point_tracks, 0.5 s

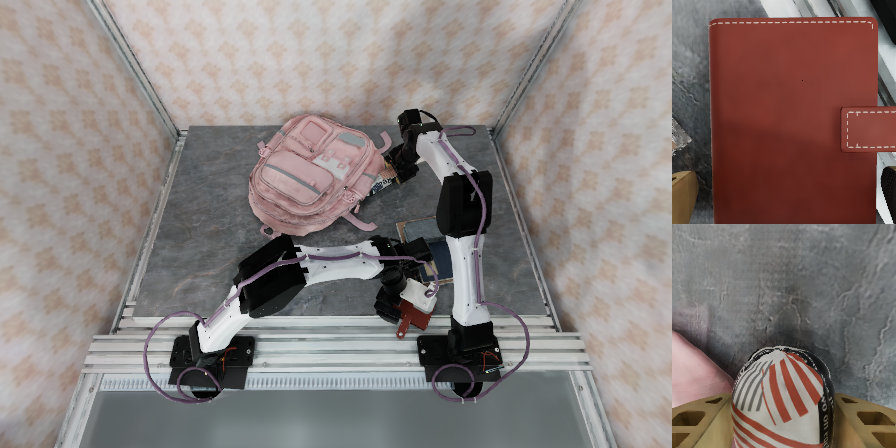R 188 -164 1034, -16 25 95, 51 85 -13, 43. L 177 205 843, 35 62 70, -48 76 -44, 92. Camera 849, 0 -49 -87
0: (407.9, 156.9, 0.919)
1: (388.7, 165.5, 1.038)
2: (399.2, 181.6, 1.030)
10: (392.6, 278.7, 0.759)
11: (394.3, 320.5, 0.818)
12: (411.0, 283.7, 0.867)

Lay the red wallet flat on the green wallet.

0: (407.9, 157.1, 0.919)
1: (389.3, 166.5, 1.038)
2: (398.7, 181.0, 1.030)
10: (392.7, 278.8, 0.759)
11: (396.0, 317.0, 0.823)
12: (409.5, 287.2, 0.863)
